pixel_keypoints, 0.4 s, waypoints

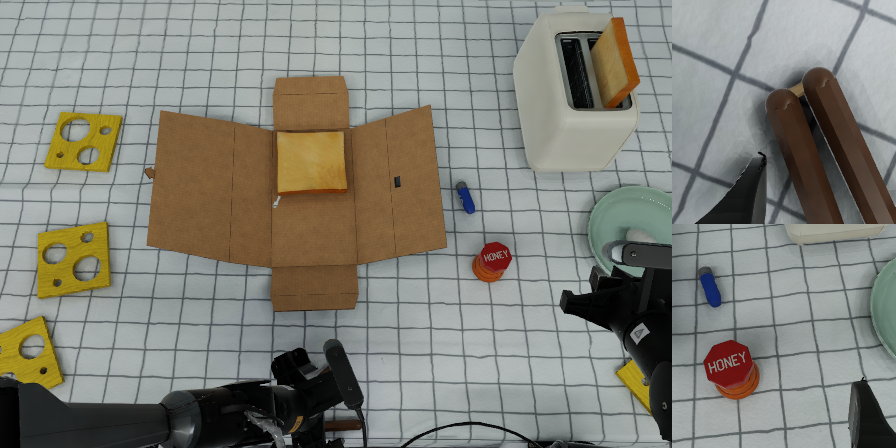R 327 65 695, 7 -37 93, 99 9 -4, 16. L -20 255 805, 32 26 91, 38 85 -37, 98. Camera 857, 0 -39 -92

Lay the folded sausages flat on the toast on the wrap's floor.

R812660500756578500782582500 L454777500497812510476732491
